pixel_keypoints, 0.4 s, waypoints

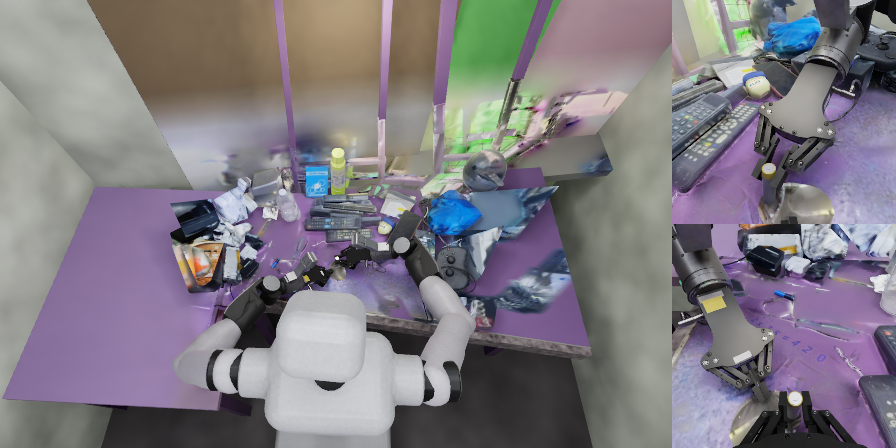R 7 131 1423, -88 19 43, 5 -87 49, 13. L -21 177 1433, 76 -15 63, 51 75 -43, 0. Camera 1342, 0 -50 -87

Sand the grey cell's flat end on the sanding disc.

R532555495503566497503559493 L469583501496575502493568502
